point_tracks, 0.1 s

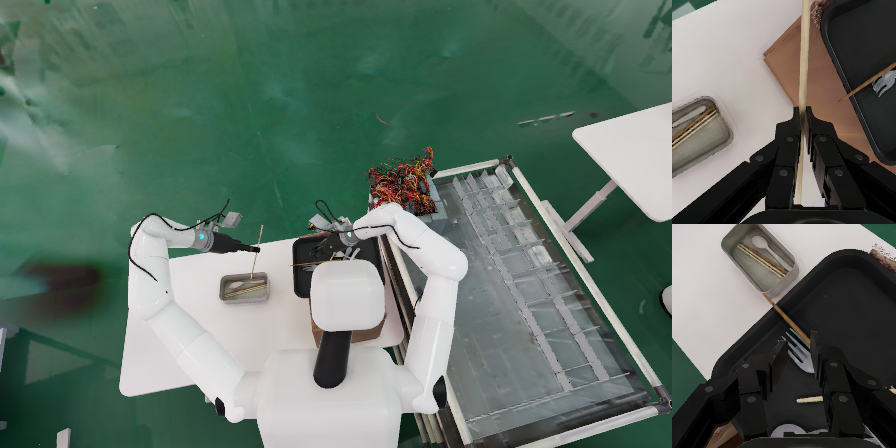R -88 107 1318, -56 30 77, 57 -54 63, 19. L -291 95 1323, 49 18 85, 85 12 -52, 4. Camera 1581, -2 -52 -85
0: (329.9, 244.6, 1.226)
1: (308.7, 256.2, 1.306)
2: (315.1, 250.0, 1.330)
10: (232.8, 245.4, 1.221)
11: (259.2, 250.2, 1.317)
12: (254.5, 249.2, 1.329)

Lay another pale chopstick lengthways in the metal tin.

0: (329.5, 244.9, 1.230)
1: (308.8, 257.1, 1.310)
2: (314.5, 250.2, 1.334)
10: (226.9, 248.1, 1.226)
11: (251.7, 253.4, 1.326)
12: (247.7, 252.0, 1.336)
